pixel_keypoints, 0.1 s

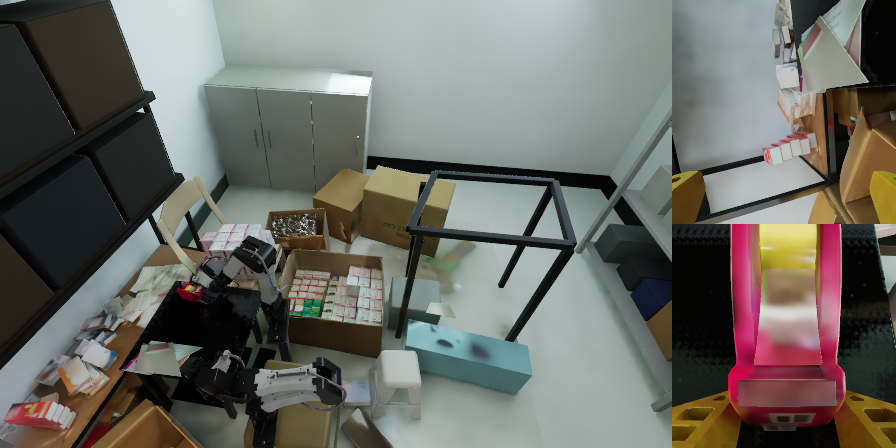R -570 312 1528, -62 50 61, 19 -66 73, 46. L -467 489 1124, -81 -4 58, 32 80 50, 84. Camera 1300, 0 -74 -67

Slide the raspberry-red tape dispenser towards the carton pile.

R384589500370610504375597497 L380740500367737502349707498
